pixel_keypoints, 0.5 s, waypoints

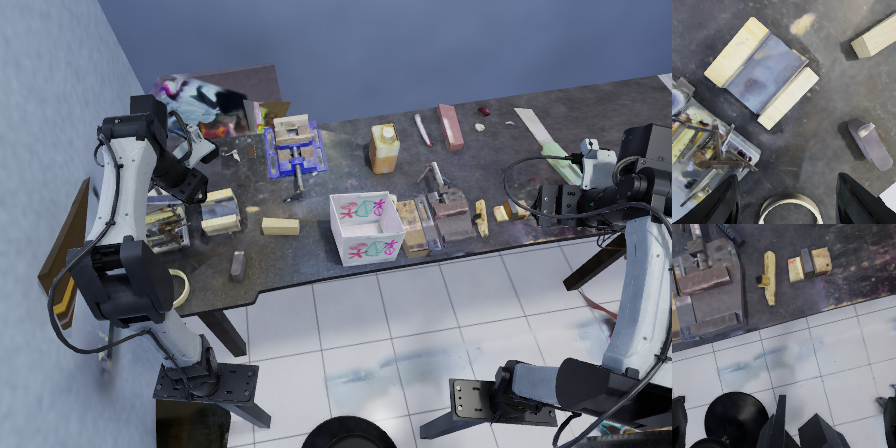R 403 -22 730, 1 4 100, 100 7 -1, 98. L -303 -69 878, 11 30 95, 84 48 -25, 48. Camera 927, 0 -51 -86

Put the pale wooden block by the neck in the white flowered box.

L350393641382450610377421621
